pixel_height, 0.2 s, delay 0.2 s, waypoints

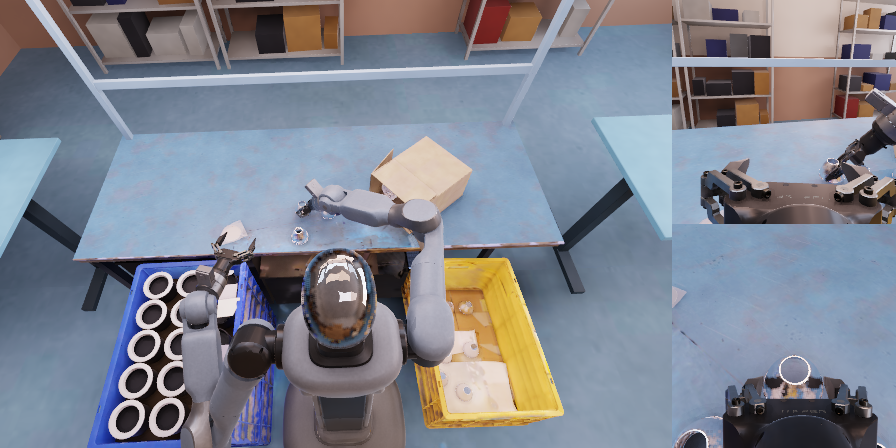R -171 1246 851, -46 79 40, 65 0 76, 70. L -350 1049 607, 23 23 95, 97 1 -24, 103. Camera 1298, -2 85 53, 100 2 0

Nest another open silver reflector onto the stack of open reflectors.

R302208056500498500492
